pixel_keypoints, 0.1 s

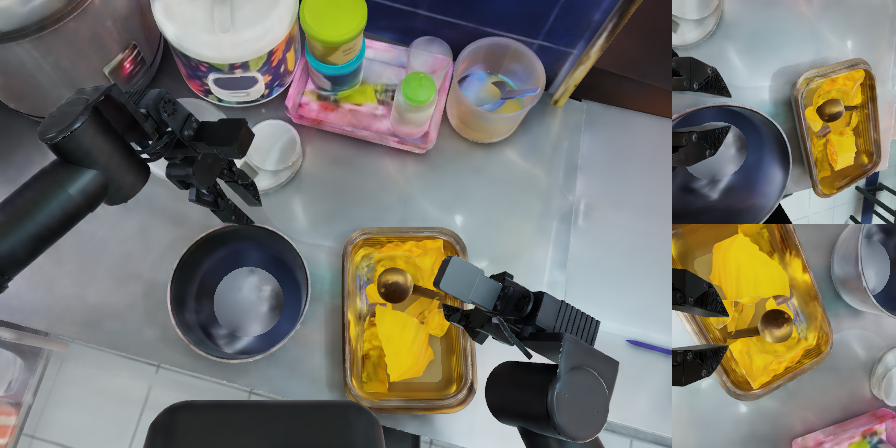R 190 118 936, -26 1 97, 45 -88 13, 29. L -143 -22 967, 44 51 74, -31 86 -41, 29. Camera 1115, 0 -29 -96

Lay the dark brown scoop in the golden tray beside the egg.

done
